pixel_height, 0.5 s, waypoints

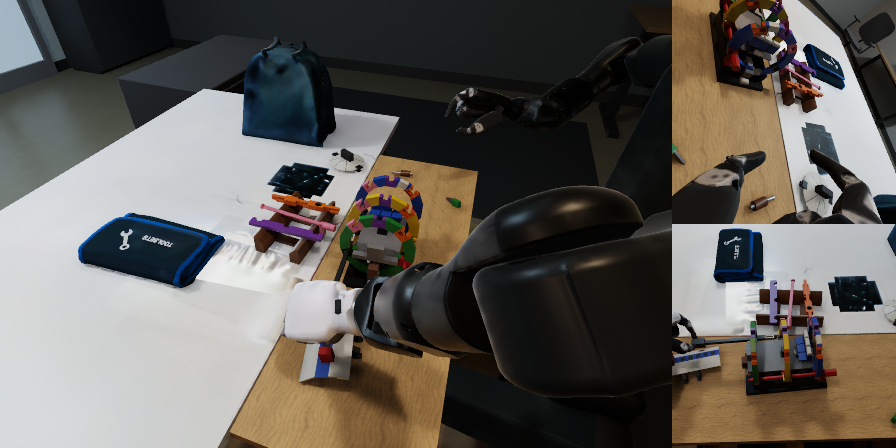R 267 387 829, -79 45 -42, -60 -69 40, 36, tips 9 89 177, 9 144 190, -6 89 119, -24 94 123, -44 99 121. L -16 501 403, 14 86 49, -96 0 27, 15, tips -13 105 175, -12 145 178, 3 103 116, 23 104 115, 41 111 118. Camera 570, 0 63 77, 100 0 0

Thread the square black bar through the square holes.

R455123183500500500505i500499500r500500500 L328303069500500500485t500500500i500500500
